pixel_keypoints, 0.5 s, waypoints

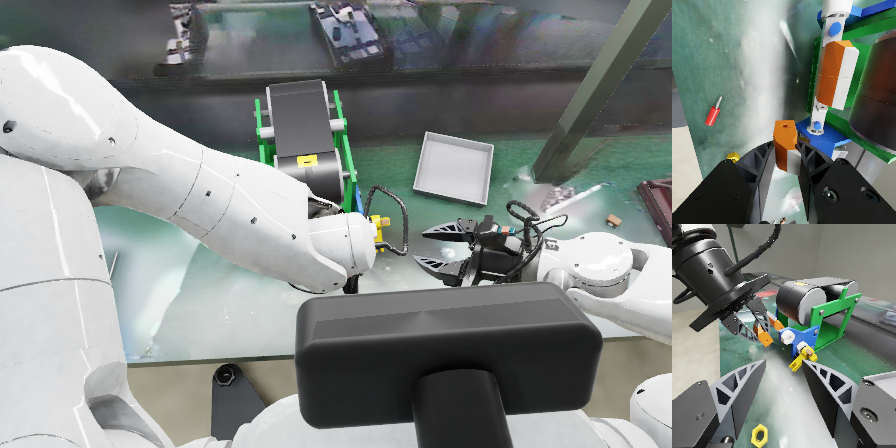R 156 43 786, -83 -12 54, 41 -79 46, 46. L 28 55 822, 15 10 98, -17 -98 12, 23. Camera 872, 0 -50 -87

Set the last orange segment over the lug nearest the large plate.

R665555500585564498598513501 L497515529503500523504516530
